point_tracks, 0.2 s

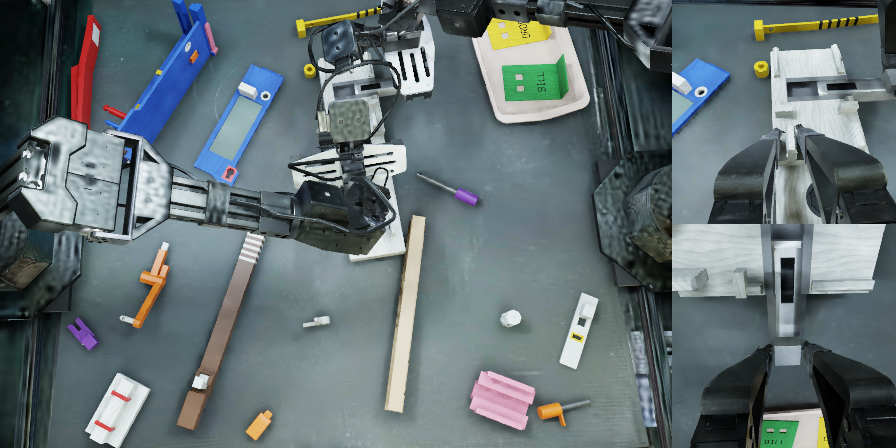R 104 -214 905, 3 25 97, -14 -96 26, 20. L 5 -141 881, -13 -71 70, 99 -15 3, 8. Camera 874, -1 -24 -97
0: (414.5, 33.6, 0.789)
1: (409.1, 90.8, 0.900)
2: (404.4, 66.7, 0.911)
10: (351.9, 180.5, 0.797)
11: (349.1, 124.0, 0.881)
12: (330.1, 126.9, 0.880)

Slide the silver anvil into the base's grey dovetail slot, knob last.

0: (404.5, 35.3, 0.789)
1: (398.8, 86.2, 0.903)
2: (396.5, 74.1, 0.908)
10: (352.0, 180.6, 0.797)
11: (346.5, 124.4, 0.881)
12: (332.7, 126.5, 0.880)
